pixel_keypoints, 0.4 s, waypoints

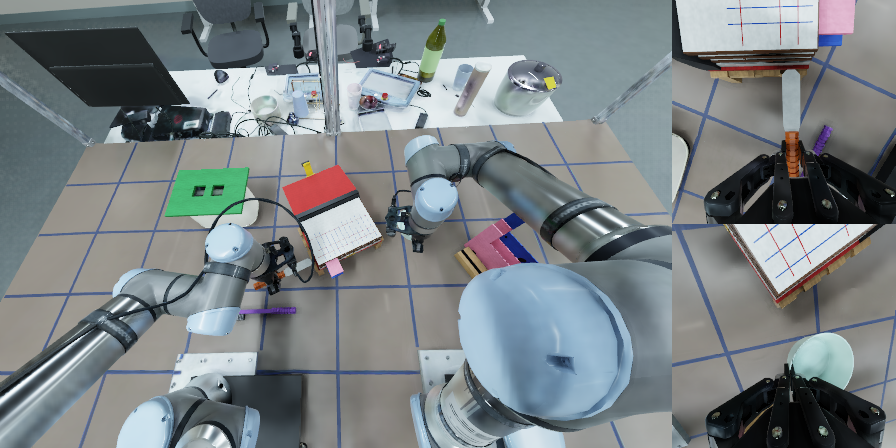R 254 44 738, 19 31 93, 14 -95 29, 3. L -185 163 707, 5 42 91, 43 81 -40, 21. Camera 810, -5 -42 -91

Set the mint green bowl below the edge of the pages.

R583588382581599397580591395 L427565500441583506439574494
